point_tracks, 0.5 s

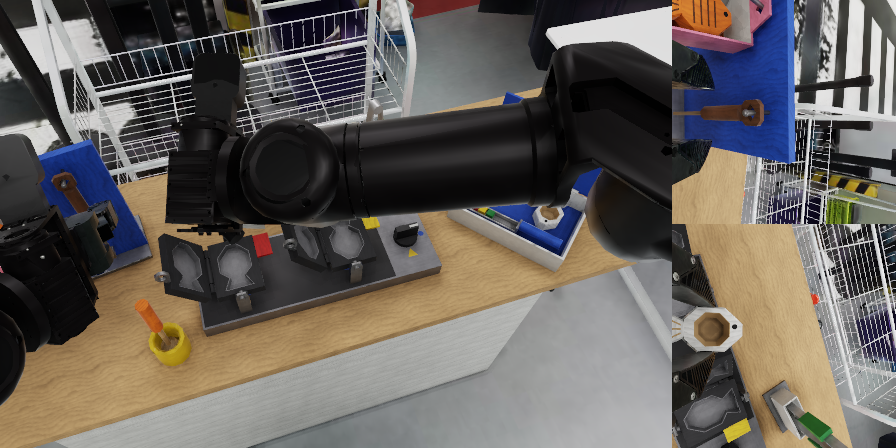R -107 -30 686, 3 4 100, 100 2 -3, 41. L -326 -12 664, -33 -27 90, 91 -34 23, 42. Camera 835, 0 -56 -83
0: (233.8, 191.5, 0.566)
1: (231.4, 200.6, 0.687)
2: (277.6, 201.5, 0.685)
10: (66.9, 243.4, 0.556)
11: (104.3, 206.8, 0.672)
12: (54.5, 222.9, 0.657)

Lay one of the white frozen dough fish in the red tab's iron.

0: (223.5, 247.5, 0.606)
1: (224.3, 250.7, 0.723)
2: (238.5, 247.2, 0.726)
10: (66.8, 243.2, 0.556)
11: (103.8, 207.0, 0.671)
12: (55.0, 222.7, 0.657)
